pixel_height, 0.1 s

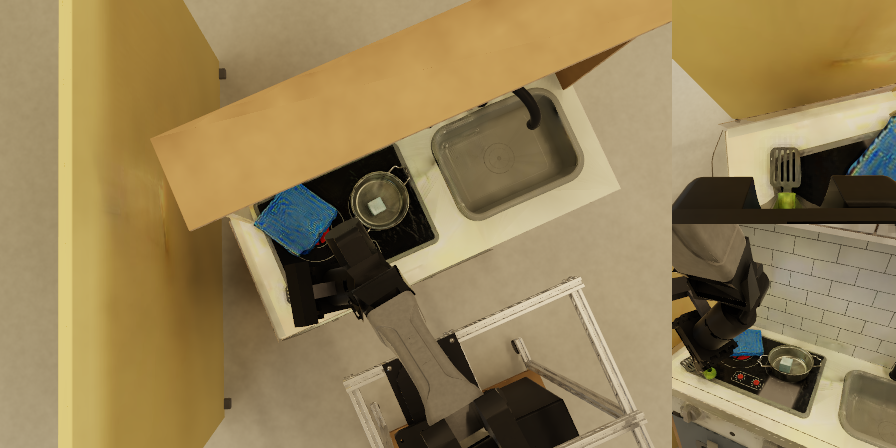R -29 1016 -52, -67 73 -14, -18 3 98, 15. Camera 1032, 0 100 6, 100 0 0

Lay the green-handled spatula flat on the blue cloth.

R318290040500500500486
